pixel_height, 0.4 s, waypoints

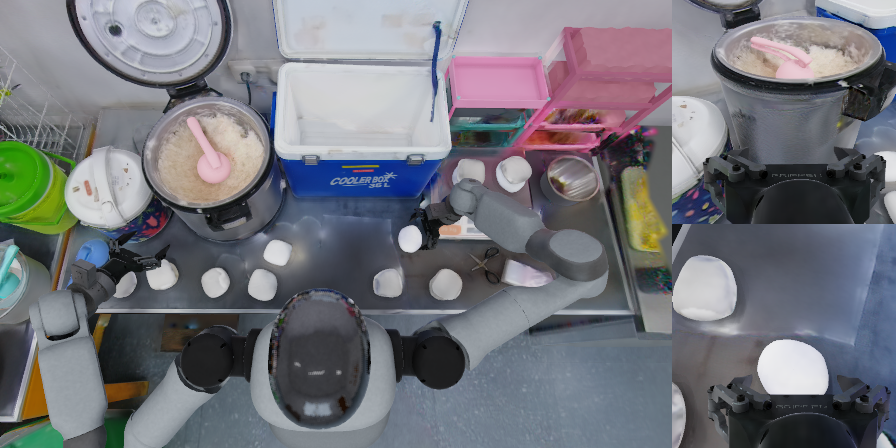R 281 1271 404, -34 94 -8, -25 -1 97, 100. L -483 1023 318, 29 57 76, 93 2 -37, 102. Camera 1308, 1 94 33, 100 -1 0

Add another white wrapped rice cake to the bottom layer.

R410239013500500499501
